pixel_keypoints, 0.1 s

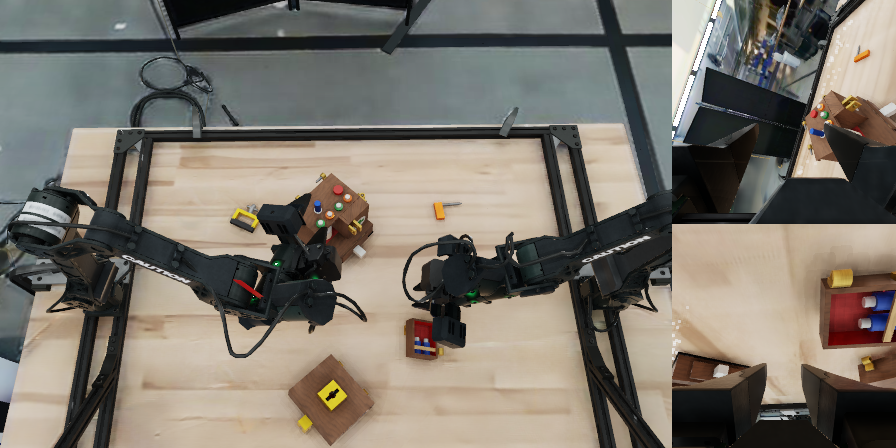R 150 131 990, -64 25 73, -14 89 -43, 27. L -38 -12 909, 36 -74 56, 31 67 68, 77. Camera 1022, -1 -42 -91

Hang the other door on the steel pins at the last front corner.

R644601478594605485594639487 L447575500487518502466456498
